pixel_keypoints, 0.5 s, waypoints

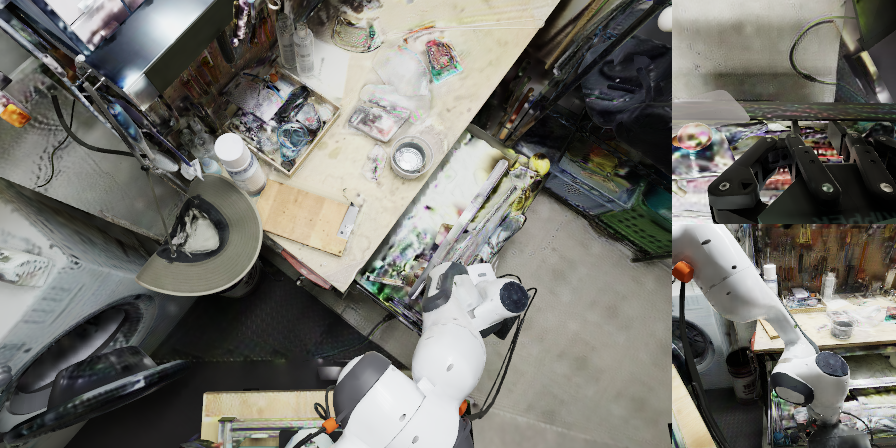R 379 227 1153, -1 20 98, -60 78 -17, 36. Camera 1013, 0 -23 -97

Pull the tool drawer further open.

R642613500633602501622628499
